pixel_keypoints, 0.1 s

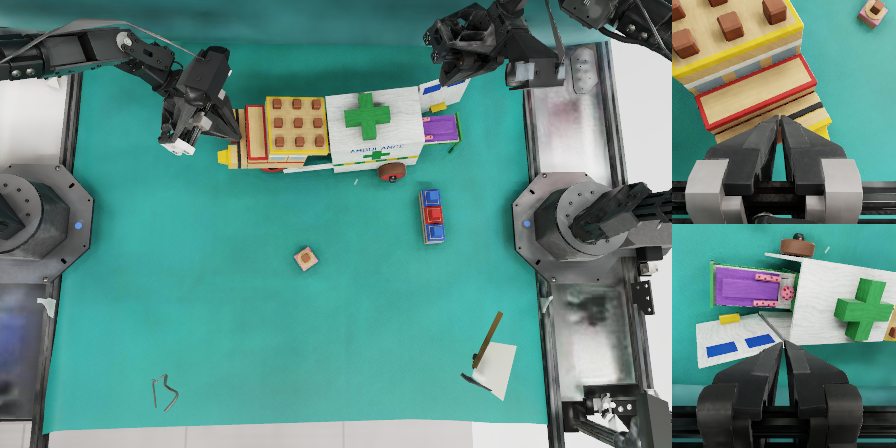R 169 -218 682, -32 37 87, -90 17 -40, 0. L -168 -147 743, 56 41 72, -32 91 -27, 0. Camera 826, 5 -18 -98

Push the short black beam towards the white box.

R662192500 L351295504407371503412355503
